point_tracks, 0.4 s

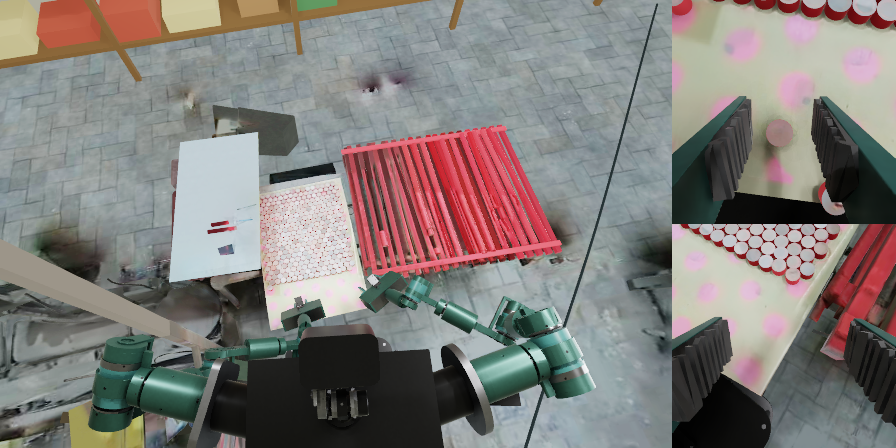R 123 222 1477, -33 -6 94, 76 -61 23, 66. L -133 310 1531, -13 -10 99, 94 -33 10, 34. Camera 1576, -2 -41 -91
0: (383.4, 291.0, 1.364)
1: (360.4, 291.3, 1.468)
2: (377.6, 276.5, 1.487)
10: (303.0, 314.6, 1.413)
11: (308.0, 302.2, 1.534)
12: (294.6, 307.1, 1.529)

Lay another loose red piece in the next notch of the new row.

0: (383.7, 290.8, 1.366)
1: (360.6, 291.1, 1.469)
2: (378.2, 276.0, 1.489)
10: (302.7, 315.4, 1.426)
11: (307.9, 303.0, 1.547)
12: (294.4, 307.9, 1.542)
